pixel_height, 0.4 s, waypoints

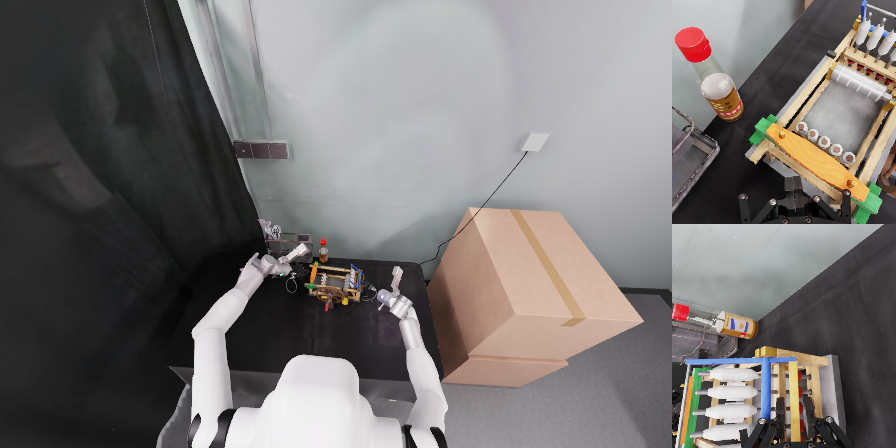R 163 1125 672, -50 49 71, 63 77 -9, 17. L -115 1095 712, 63 69 36, 50 -1 -86, 0. Camera 1213, 2 73 69, 100 -3 0

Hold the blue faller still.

R364283087500500501483 L307272118
